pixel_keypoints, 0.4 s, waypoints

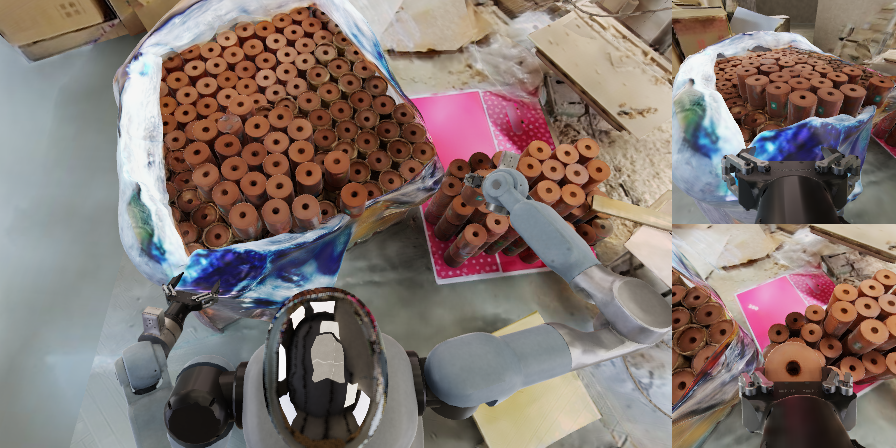R 441 -121 1227, 16 -13 98, 94 31 -11, 79. L -364 140 1106, 17 -54 82, 98 17 -9, 104. Camera 1653, 0 -36 -93

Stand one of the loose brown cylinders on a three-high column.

R682474580665466571683477573
